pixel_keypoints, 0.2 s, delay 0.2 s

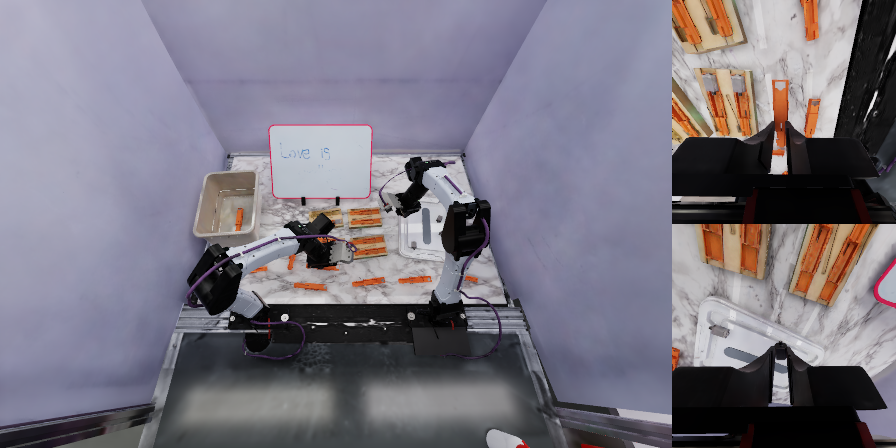R 261 -42 1022, -30 54 79, -39 -82 42, 19. L -50 144 941, 40 49 77, -7 86 -50, 18. Camera 957, 0 -49 -87

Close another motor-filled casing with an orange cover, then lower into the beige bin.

R556446547538475541538469534 L469540494485565500486557490
